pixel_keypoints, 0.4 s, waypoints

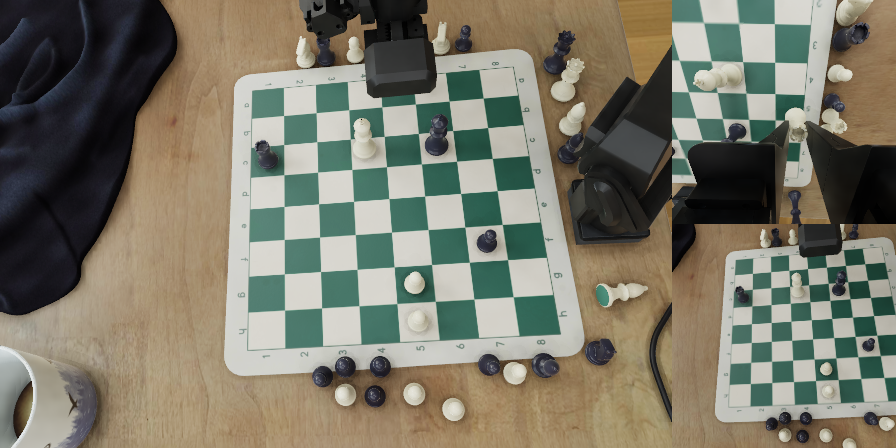R 63 -180 590, 11 35 93, -4 -93 36, 12. Camera 563, -10 -34 -93

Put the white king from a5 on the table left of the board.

R560109449560235463559210456
